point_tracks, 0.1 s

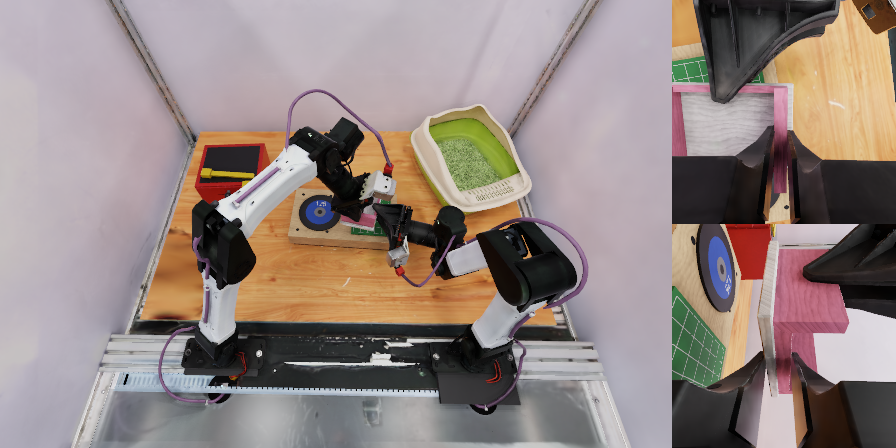R 104 -33 828, -96 -23 17, -2 -53 -85, 19. L 56 -21 782, 61 55 57, -26 82 -51, 10. Camera 854, -2 -50 -86
0: (422.2, 222.0, 0.807)
1: (375.4, 215.6, 0.844)
2: (376.6, 207.2, 0.811)
10: (328.2, 185.3, 0.714)
11: (357.4, 220.4, 0.774)
12: (360.1, 210.6, 0.789)

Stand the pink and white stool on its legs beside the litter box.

0: (422.2, 221.9, 0.807)
1: (375.7, 213.5, 0.836)
2: (376.3, 209.2, 0.819)
10: (328.2, 185.3, 0.713)
11: (357.8, 218.6, 0.777)
12: (359.7, 212.1, 0.787)
